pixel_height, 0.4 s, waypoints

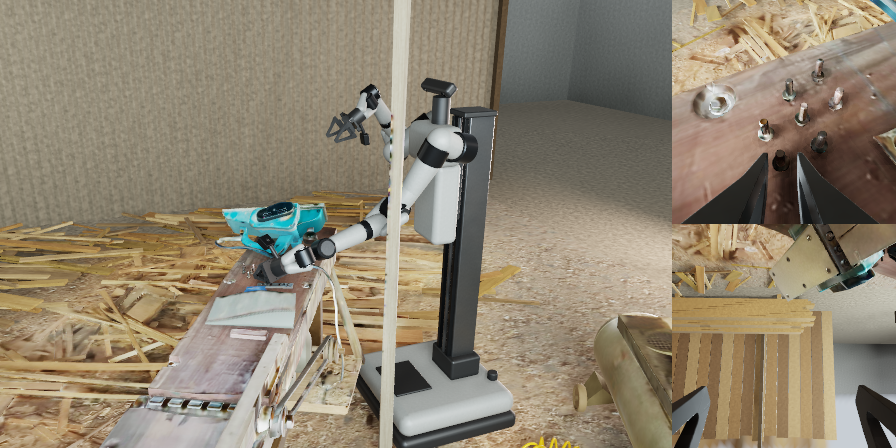R -10 446 2144, -75 60 -26, 34 2 -94, 89. L -247 802 1726, -73 48 49, 56 2 83, 19. Camera 818, 0 34 94, 100 0 0

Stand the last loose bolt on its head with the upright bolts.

L258274019500500501502
